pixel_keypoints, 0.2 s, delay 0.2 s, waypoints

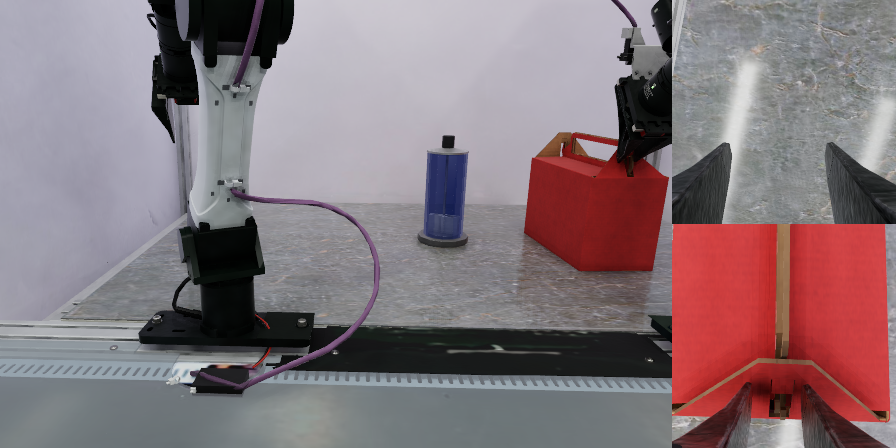R 465 -116 806, -2 34 94, 100 -1 2, 22. L -236 -148 809, -14 58 80, 98 -5 21, 44. Camera 300, 0 -96 -26

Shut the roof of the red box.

R847319478785385481808384481 L346270501376362501332362500
